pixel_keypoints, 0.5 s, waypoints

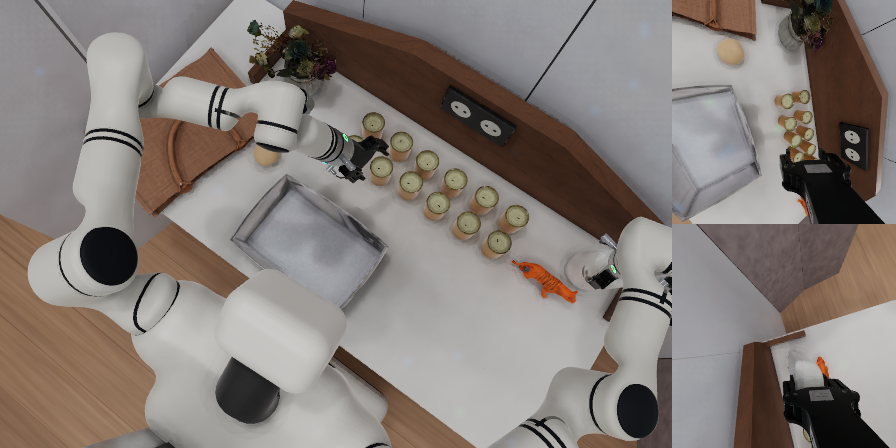R 509 86 946, 26 16 95, -72 68 8, 53. L 68 -117 981, 45 8 89, 67 -69 -28, 61. Camera 1118, -1 -27 -96

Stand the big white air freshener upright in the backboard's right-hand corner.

R787563503786549502753593503 L508391500550385499520434501
